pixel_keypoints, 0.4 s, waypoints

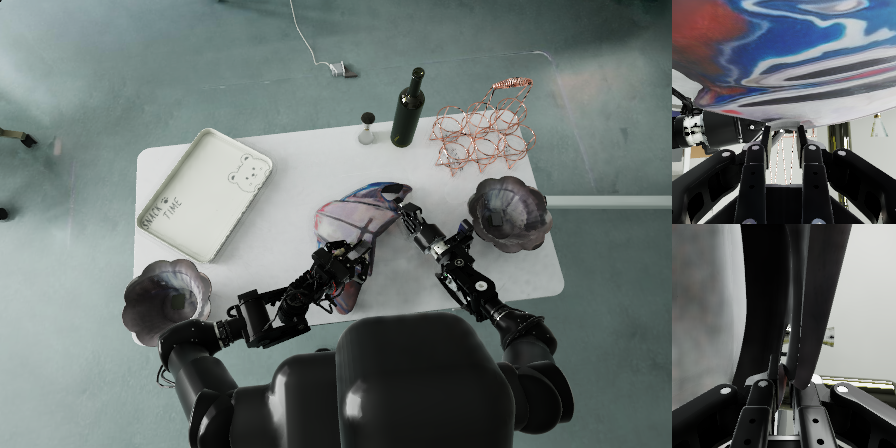R 175 -60 1174, -53 -72 45, -9 -48 -87, 10. L 69 62 1083, 61 -45 66, -72 -66 21, 26. Camera 1166, -1 -31 -95

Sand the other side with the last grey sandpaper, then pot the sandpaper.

R589518504562475503562469510 L490565507515525505521531510
